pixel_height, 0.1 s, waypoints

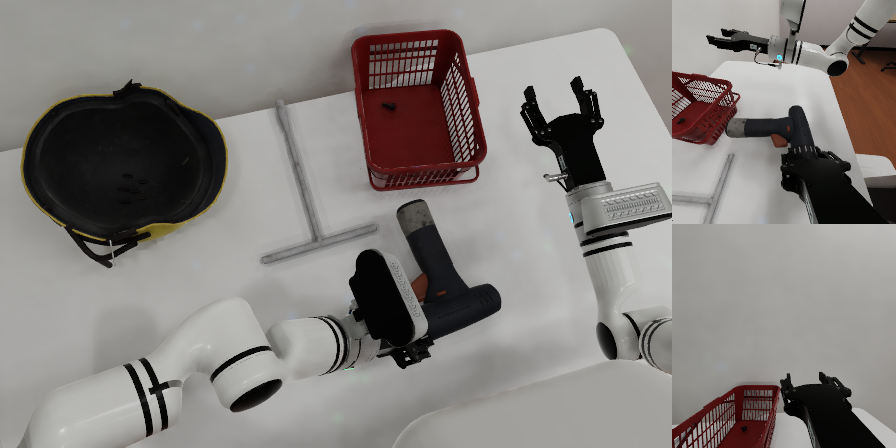R 292 627 443, -22 -14 97, 97 0 22, 62. L 105 738 150, 57 79 24, 39 0 -92, 48. Camera 821, 0 93 37, 100 0 0

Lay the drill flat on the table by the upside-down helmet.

L371343080500499500457
